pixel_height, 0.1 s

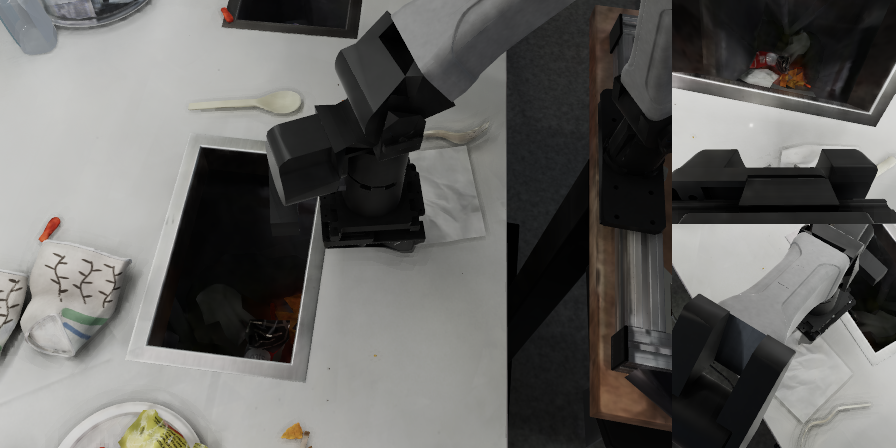R 78 627 325, -1 100 -1, -8 1 100, 34. Camera 650, 0 88 47, 100 0 0

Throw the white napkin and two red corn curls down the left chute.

R406235012501504496499
